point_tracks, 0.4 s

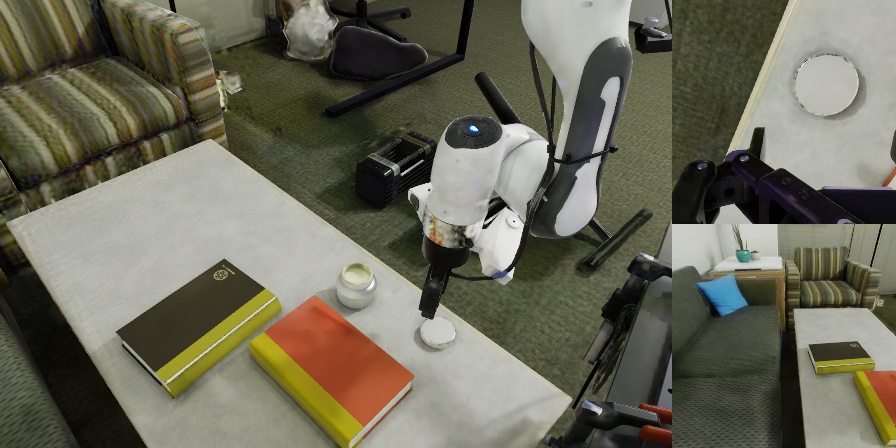R 174 129 870, 0 72 69, -41 63 -66, 89. Camera 756, 0 -76 -66
0: (445.6, 250.6, 0.787)
1: (443.7, 275.8, 0.906)
2: (426.2, 321.2, 0.834)

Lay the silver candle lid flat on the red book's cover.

0: (455.7, 260.5, 0.789)
1: (453.7, 288.2, 0.904)
2: (435.1, 331.9, 0.830)
